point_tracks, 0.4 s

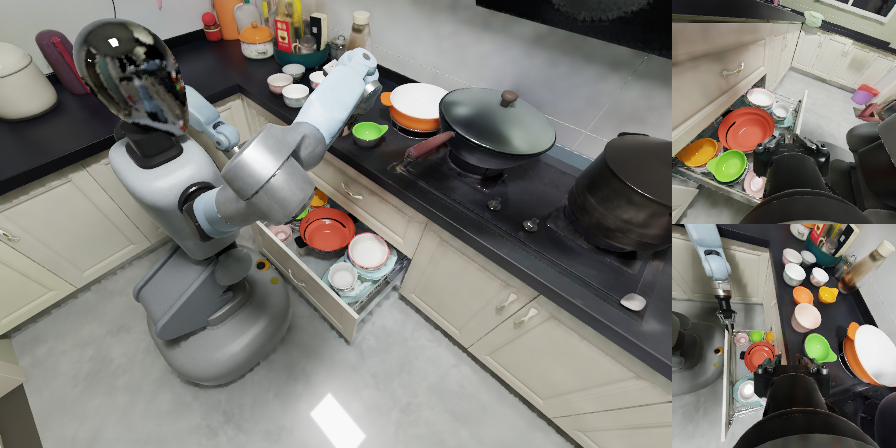R 26 -288 923, -5 10 99, 78 -61 10, 34. L -251 -96 1192, 56 79 23, -47 54 -70, 15. Camera 1334, 1 -61 -79
0: (347.5, 114.1, 0.803)
1: (337.5, 137.2, 0.920)
2: (350.9, 127.2, 0.925)
10: (255.3, 175.5, 1.164)
11: (271.2, 202.3, 1.179)
12: (276.5, 198.1, 1.204)

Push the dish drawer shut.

0: (347.6, 114.1, 0.803)
1: (337.5, 137.1, 0.920)
2: (350.9, 127.2, 0.925)
10: (252.1, 189.1, 1.171)
11: (267.2, 215.9, 1.185)
12: (272.8, 211.5, 1.210)
